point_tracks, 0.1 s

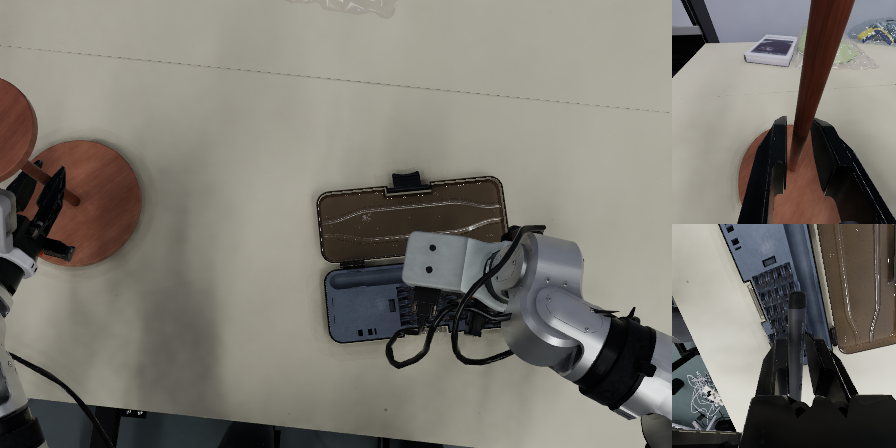R 135 65 774, -19 19 96, 19 -95 23, 16. L -288 -50 761, 26 -84 47, 96 26 -7, 20. Camera 833, 0 -22 -98
0: (517.6, 273.1, 0.659)
1: (465.7, 305.6, 0.770)
2: (471.0, 271.5, 0.778)
10: (-9.6, 279.1, 0.704)
11: (66.0, 178.8, 0.759)
12: (28.6, 168.7, 0.762)

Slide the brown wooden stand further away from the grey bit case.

0: (559.3, 287.6, 0.654)
1: (500.2, 305.1, 0.768)
2: (506.2, 286.7, 0.772)
10: (-8.0, 279.7, 0.705)
11: (81.6, 183.1, 0.759)
12: (15.6, 165.2, 0.763)
